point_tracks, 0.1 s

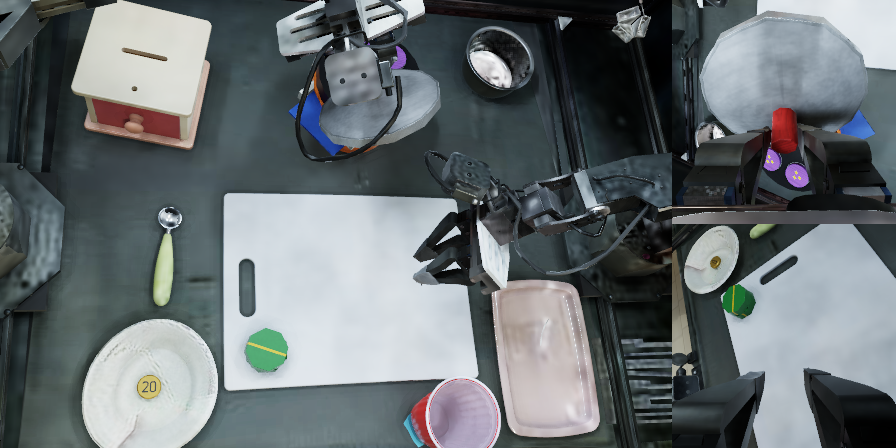R 109 54 789, -77 37 52, 17 -66 73, 29. L 39 -177 725, 25 37 89, -96 22 18, 20. Camera 854, 23 -31 -92
0: (508.5, 231.4, 0.728)
1: (420.7, 280.2, 0.771)
2: (423.4, 252.7, 0.807)
10: (345.1, 0.7, 0.618)
11: (353.3, 76.3, 0.729)
12: (386.4, 67.2, 0.721)

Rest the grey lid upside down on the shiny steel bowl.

0: (525.7, 218.3, 0.722)
1: (426.1, 255.1, 0.734)
2: (426.3, 235.9, 0.777)
10: (309.3, 14.2, 0.611)
11: (347.5, 94.5, 0.709)
12: (365.6, 81.9, 0.706)
